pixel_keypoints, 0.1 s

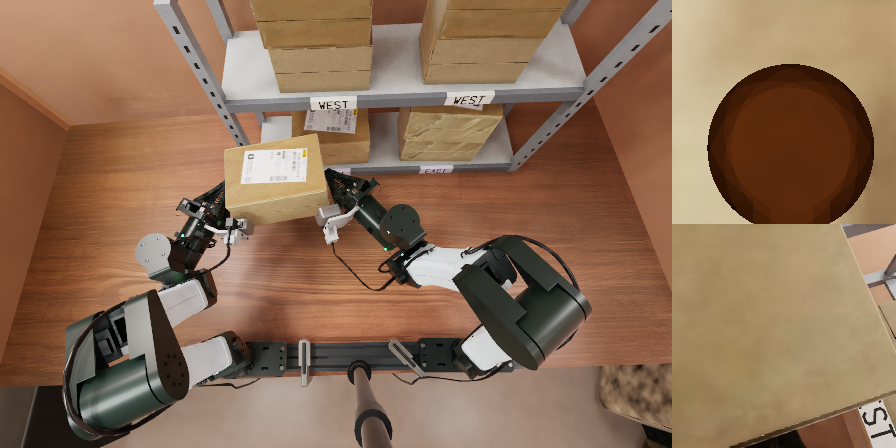R -12 -100 635, -70 -70 14, 24 -41 -88, 0. L -226 -78 643, 41 -88 25, 16 34 92, 0. Camera 786, -4 -33 -94

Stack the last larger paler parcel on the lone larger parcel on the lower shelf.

R535491501491435502493426502 L362521498397448496392441495
